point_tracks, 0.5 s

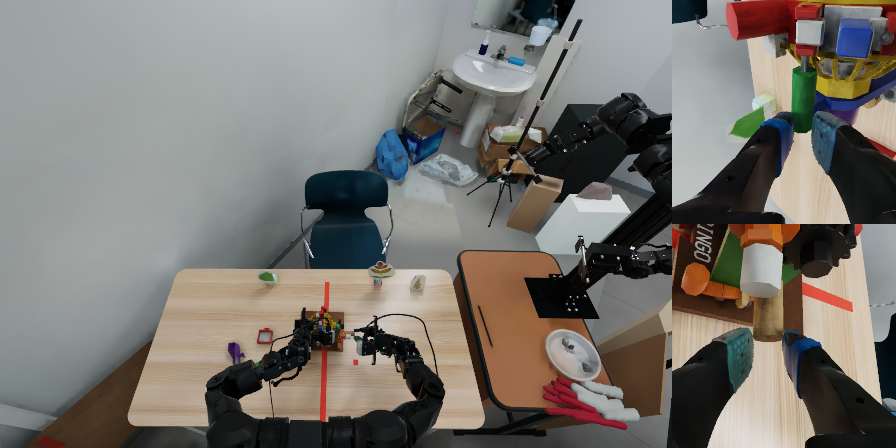R 70 393 1182, -75 -4 66, 3 -100 -3, 15. L -102 336 1123, 2 -13 99, -5 99 13, 11. Camera 1273, -1 -62 -78
0: (383.8, 343.1, 1.103)
1: (355.3, 338.7, 1.183)
2: (355.6, 329.0, 1.182)
10: (301.5, 339.6, 1.004)
11: (305.8, 327.3, 1.125)
12: (306.1, 318.6, 1.122)

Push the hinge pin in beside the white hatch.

0: (383.8, 343.1, 1.103)
1: (355.4, 336.6, 1.183)
2: (355.5, 331.1, 1.182)
10: (303.7, 339.6, 1.003)
11: (308.2, 325.7, 1.124)
12: (308.4, 320.1, 1.121)
